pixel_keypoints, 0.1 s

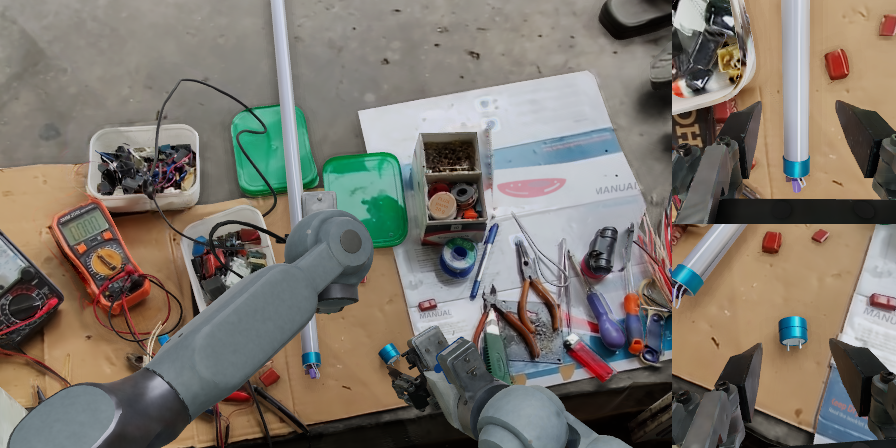R 96 190 1295, -37 -12 92, 81 -53 25, 48. L -38 108 1310, -10 26 96, 99 -4 12, 51. Camera 1304, 0 -46 -89

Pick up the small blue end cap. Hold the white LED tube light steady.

R606737508548720508583683507 L480593507495616507450620507
